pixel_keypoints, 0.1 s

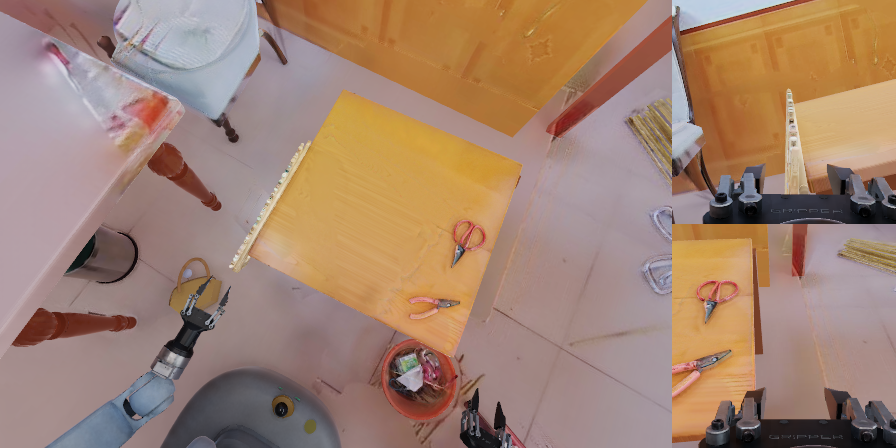R 334 387 726, 41 -49 77, 85 50 -14, 50. L -313 161 888, 44 -84 32, 86 49 12, 54. Camera 958, 0 -27 -96

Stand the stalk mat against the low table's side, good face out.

R647843500637748499664774501 L359651498398598497371577496
